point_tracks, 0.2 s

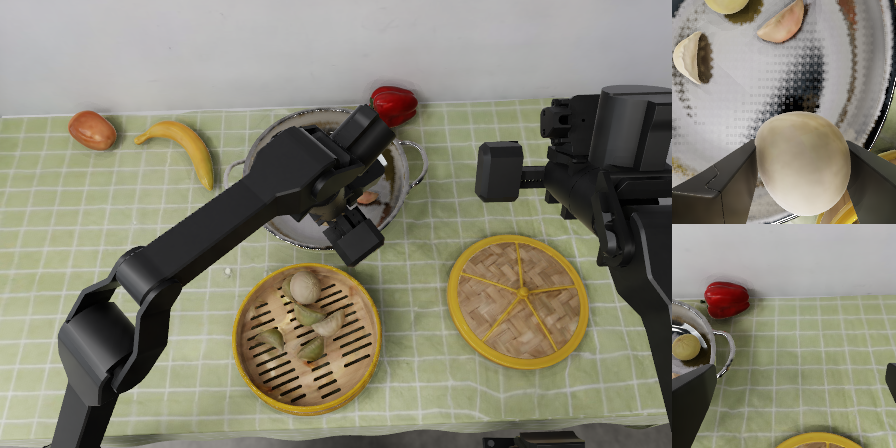R 245 -86 608, -1 -42 91, 100 -3 0, 86. L -9 -21 756, 8 13 99, 60 78 -15, 41. Camera 806, -1 -42 -91
0: (587.5, 187.7, 0.499)
1: (496.9, 153.4, 0.608)
2: (585.8, 151.0, 0.608)
10: (321.9, 194.8, 0.638)
11: (342.7, 225.8, 0.752)
12: (318.0, 193.9, 0.761)

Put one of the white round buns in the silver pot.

0: (587.6, 187.7, 0.499)
1: (496.9, 153.4, 0.608)
2: (585.8, 150.8, 0.608)
10: (309.8, 162.1, 0.670)
11: (337.3, 196.8, 0.781)
12: (314.8, 165.9, 0.793)
